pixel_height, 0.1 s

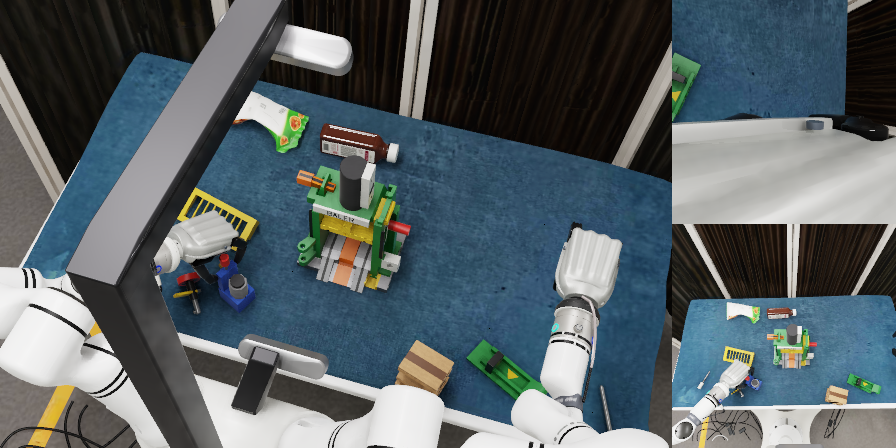R 363 1220 639, -14 84 53, 28 -48 83, 38, tips -14 74 141, -26 128 140, -27 81 80, -45 84 77, -63 89 72. L -200 1415 718, 28 93 -24, 73 -5 68, 40, tips 11 73 141, 25 130 140, 30 85 81, 49 88 78, 67 93 74. Camera 1502, 0 87 50, 100 0 0

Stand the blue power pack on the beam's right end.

R567258282500500500507t500501500m500500500l500500500 L225269087500500500479t500499500i500500500r500500500
